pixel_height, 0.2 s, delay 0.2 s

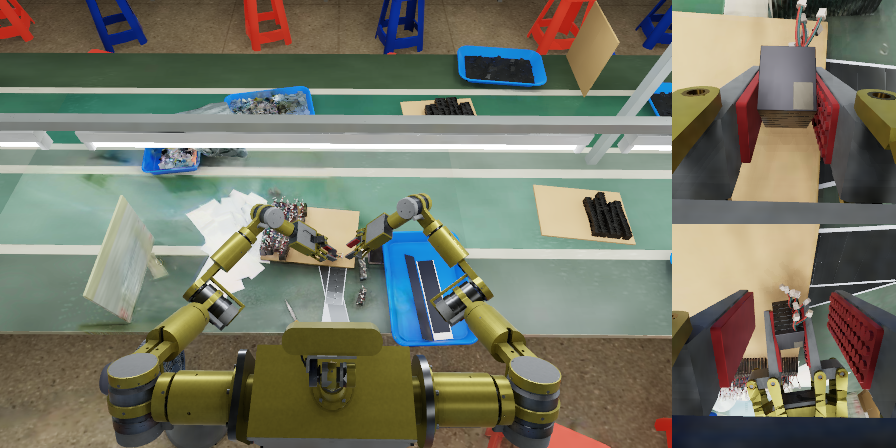R 48 1278 712, -61 80 -3, -11 -12 -99, 43. L -17 1316 715, 64 77 -1, -2 0 -100, 23. Camera 1369, 0 84 54, 100 0 0

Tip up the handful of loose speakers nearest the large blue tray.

R347253072513489495499 L332255049500500500495
